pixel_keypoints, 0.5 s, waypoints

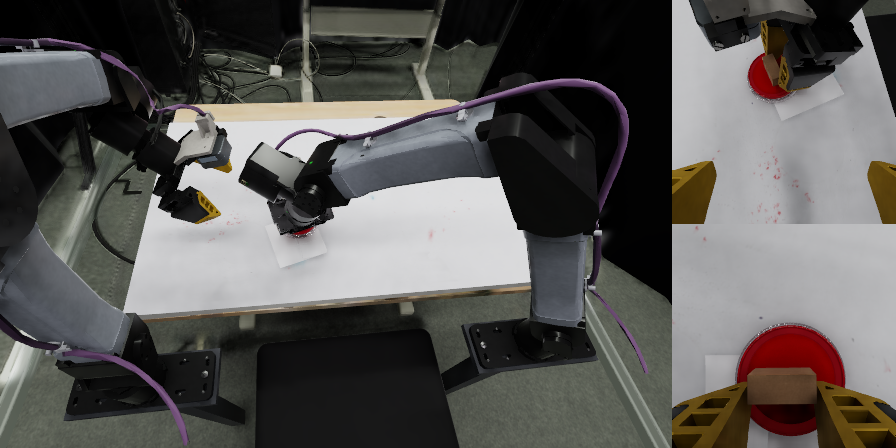R -78 -16 659, -22 10 97, 92 -31 24, 34. L -199 -60 574, 63 44 64, -1 83 -56, 92. Camera 583, 5 -56 -83

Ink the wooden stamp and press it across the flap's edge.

R471484527455502526475492520 L316386500378489497391410502
